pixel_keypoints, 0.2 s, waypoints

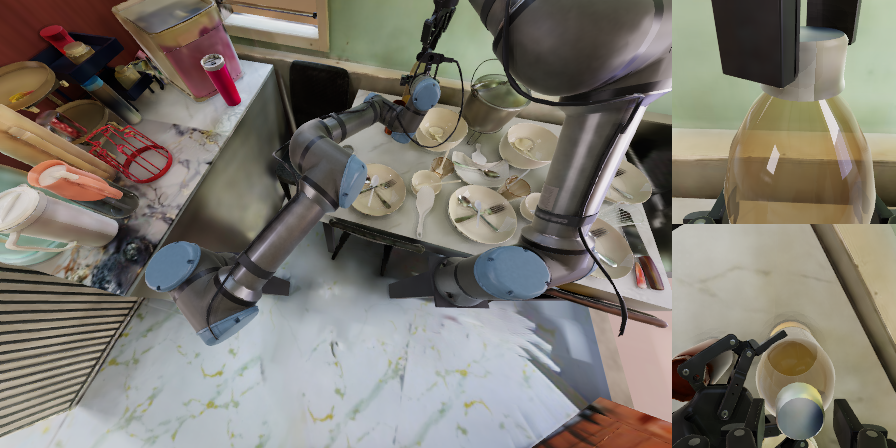R 334 -630 679, 1 38 93, 72 -65 25, 48. L 337 -601 777, 22 -71 67, 97 21 -10, 76. Camera 648, -1 -38 -92

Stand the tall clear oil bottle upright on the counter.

R611158478587240479600227484 L583293500591286501570281499
